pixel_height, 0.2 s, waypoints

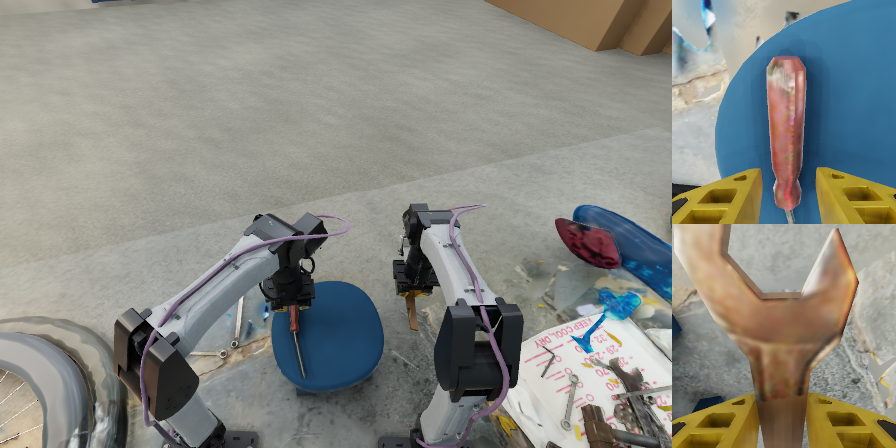R 187 693 396, 0 100 -3, 100 0 -3, 23. L -90 650 338, 1 100 1, 99 -1 13, 27. Camera 837, 1 75 67, 100 -1 0

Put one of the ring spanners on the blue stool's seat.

R404289173502500500477 L274307197497480501501
